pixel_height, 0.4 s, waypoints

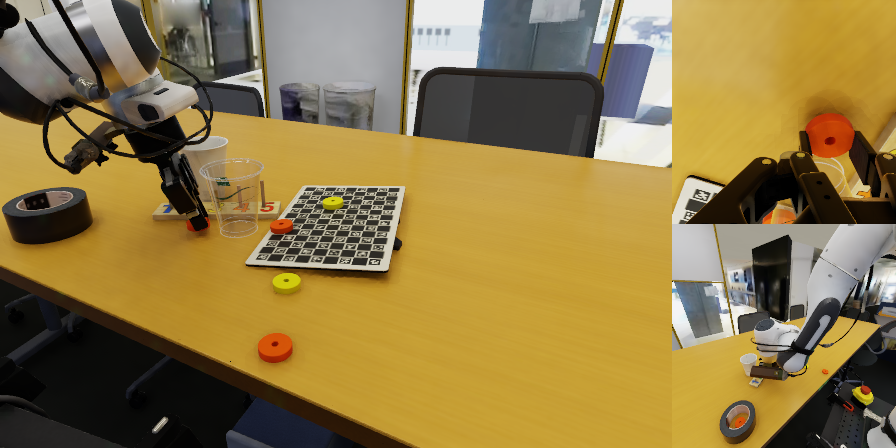R -220 307 645, 29 96 6, -23 1 97, 35. Camera 332, 0 44 90, 100 1 0

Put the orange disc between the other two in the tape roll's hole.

R147157123490442509465
